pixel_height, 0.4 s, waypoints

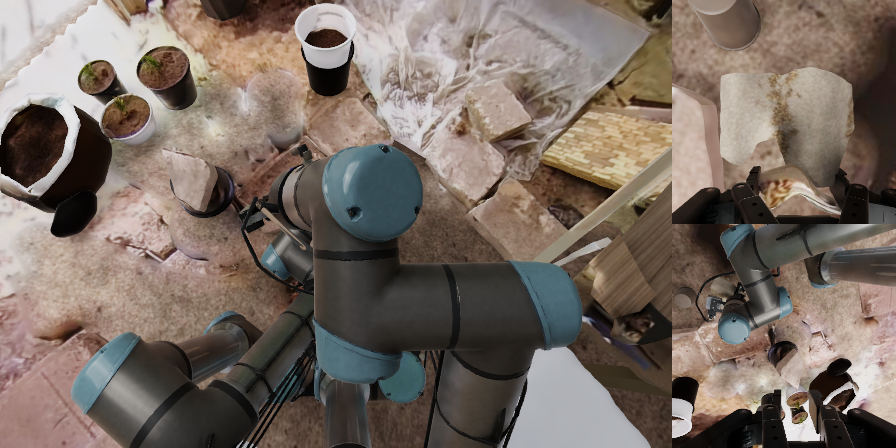R -101 546 201, -43 86 29, -81 -22 -54, 30. L -60 1111 276, 0 100 0, 20 0 -98, 69. Camera 1160, -1 96 29, 100 1 0

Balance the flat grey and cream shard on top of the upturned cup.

R272202614500500500501 L359206065501506500460
